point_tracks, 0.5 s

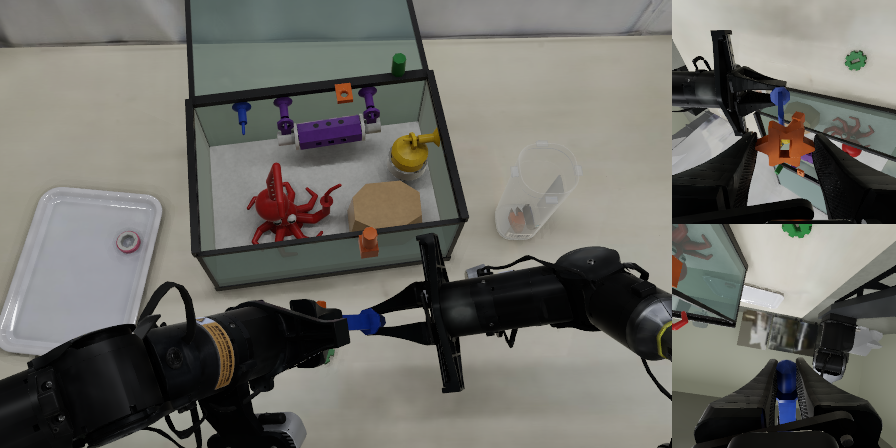R 48 106 670, -90 20 38, 13 97 -21, 14. L -27 96 573, 53 -3 85, -83 16 53, 47. Camera 852, -1 -40 -92
0: (489.1, 304.0, 0.624)
1: (377.4, 305.3, 0.674)
2: (381.9, 336.6, 0.667)
10: (218.0, 353.5, 0.472)
11: (279.3, 328.8, 0.591)
12: (337.2, 323.8, 0.555)

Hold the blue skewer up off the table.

0: (488.4, 306.7, 0.628)
1: (378.2, 313.4, 0.676)
2: (380.5, 331.6, 0.672)
10: (235.5, 352.4, 0.487)
11: (310.3, 326.9, 0.594)
12: (329.2, 325.4, 0.582)
